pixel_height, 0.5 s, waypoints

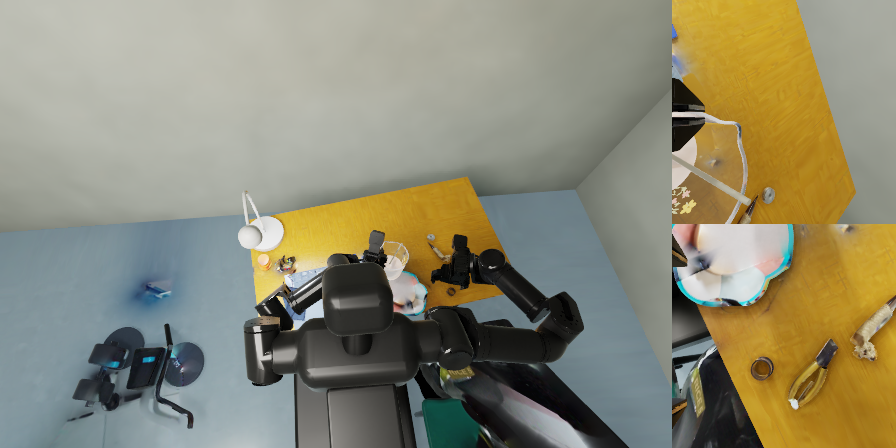R 384 1304 473, 0 100 1, 97 0 -24, 94. L 137 1283 602, 29 67 68, 94 -7 -33, 3. Camera 1470, -2 87 49, 100 2 0

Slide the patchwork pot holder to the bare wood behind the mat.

R404305075499529501499 L353214186499508499497
